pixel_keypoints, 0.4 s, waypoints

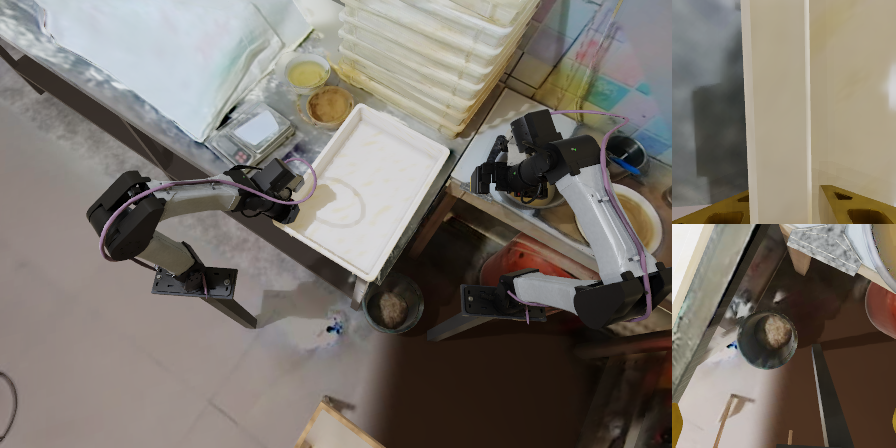R 374 -83 885, -6 13 99, 100 8 5, 94. L -130 -34 1052, 31 17 94, 84 41 -35, 21. Camera 1003, 1 -38 -92

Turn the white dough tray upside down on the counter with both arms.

R674438520624455516671464517 L424458490451487484446478482
